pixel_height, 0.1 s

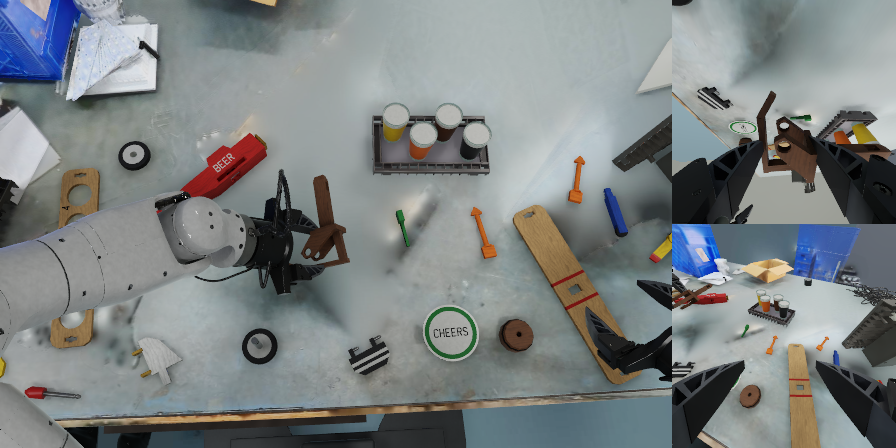R 408 782 160, -34 58 74, 90 -3 44, 89. L -31 867 272, 64 75 15, -15 -7 99, 62. Camera 1026, 0 94 34, 100 0 0

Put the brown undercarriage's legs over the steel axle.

L306270158502518504459
